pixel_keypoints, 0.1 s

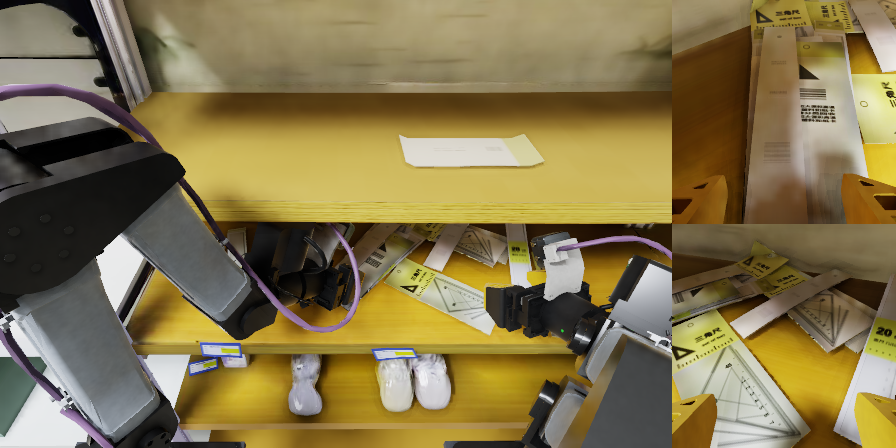R 264 89 587, -29 -28 91, 95 -20 24, 66. L 6 72 659, 53 -9 84, 81 36 -47, 53. Camera 526, -1 -76 -65

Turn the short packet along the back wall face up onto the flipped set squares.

R744650500650600499700577501 L465579520526575516488547520
